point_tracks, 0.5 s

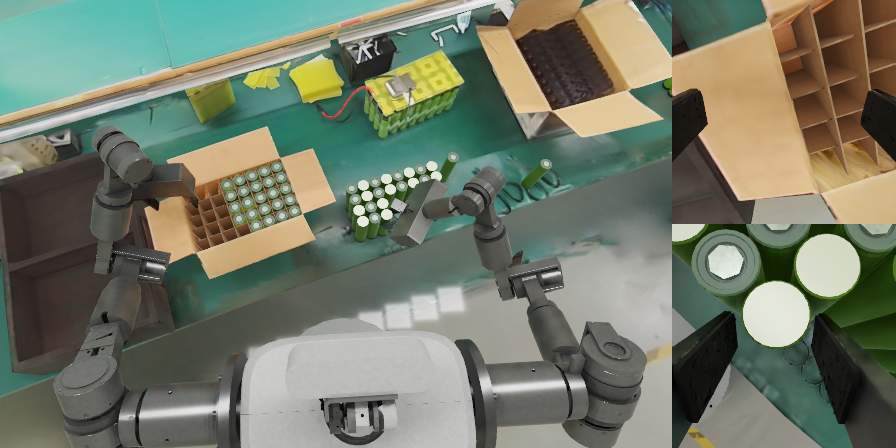R 148 -16 1179, -41 9 91, 47 -83 29, 44. L -409 -52 1099, 4 33 94, 100 -6 -2, 94. Camera 1234, 0 -34 -94
0: (415.5, 213.4, 1.070)
1: (385.0, 228.0, 1.170)
2: (395.2, 208.6, 1.189)
10: (155.1, 184.1, 0.985)
11: (197.8, 202.1, 1.097)
12: (153.6, 205.0, 1.100)

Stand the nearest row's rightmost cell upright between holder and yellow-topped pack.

0: (414.2, 213.4, 1.076)
1: (384.0, 227.8, 1.175)
2: (394.0, 208.8, 1.194)
